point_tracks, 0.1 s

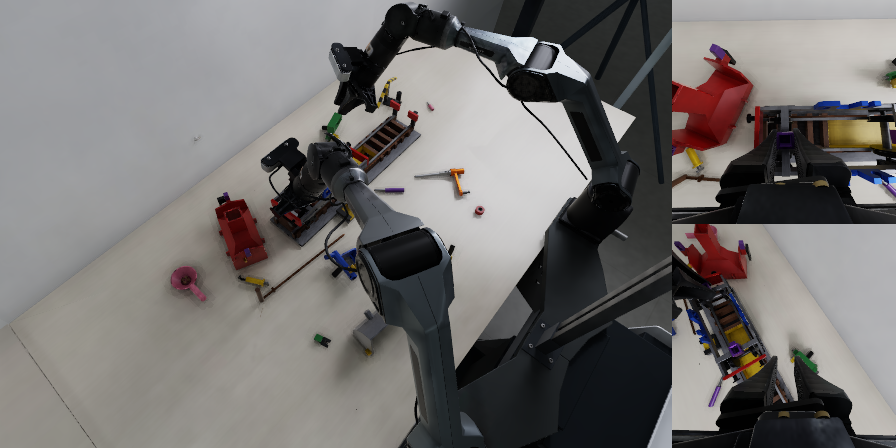R 13 -267 920, -52 53 67, -28 -85 45, 23. L -83 -56 871, -33 22 92, 67 -64 39, 20. Camera 797, 0 -52 -85
0: (372.7, 62.6, 0.840)
1: (344.5, 111.9, 0.911)
2: (339.1, 98.3, 0.930)
10: (312.5, 179.4, 0.761)
11: (303.7, 191.7, 0.879)
12: (290.5, 203.2, 0.863)

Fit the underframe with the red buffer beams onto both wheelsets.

0: (372.6, 62.5, 0.839)
1: (344.5, 111.9, 0.910)
2: (339.0, 98.2, 0.930)
10: (313.4, 180.8, 0.760)
11: (300.9, 194.9, 0.874)
12: (294.2, 200.7, 0.867)
